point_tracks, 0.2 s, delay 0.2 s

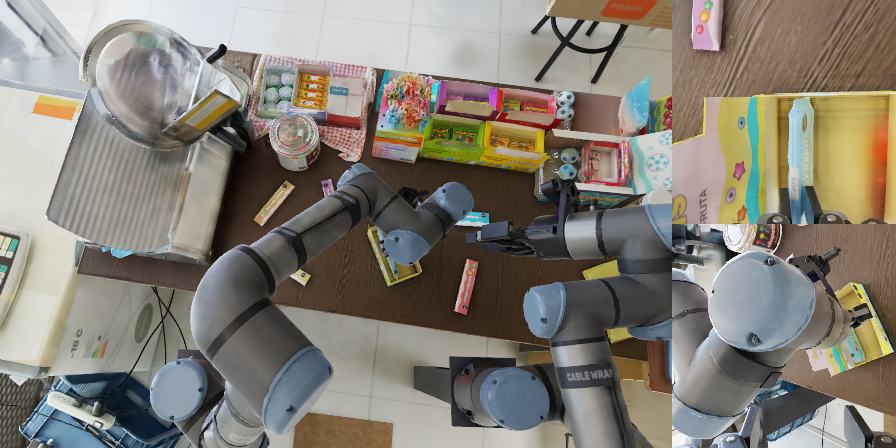R 271 35 884, -69 10 72, 71 29 64, 59. L 136 69 1180, -32 38 87, 89 -21 41, 14. Camera 1203, -1 -28 -96
0: (542.9, 237.9, 0.799)
1: (468.1, 236.9, 0.859)
2: (489.5, 248.2, 0.910)
10: (411.2, 234.3, 1.076)
11: (395.2, 249.6, 1.187)
12: (383.9, 252.8, 1.173)

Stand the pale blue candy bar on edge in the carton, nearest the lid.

0: (542.9, 237.9, 0.799)
1: (468.2, 237.0, 0.859)
2: (489.4, 248.2, 0.910)
10: (411.8, 232.5, 1.057)
11: (396.2, 248.0, 1.169)
12: (383.9, 251.5, 1.155)
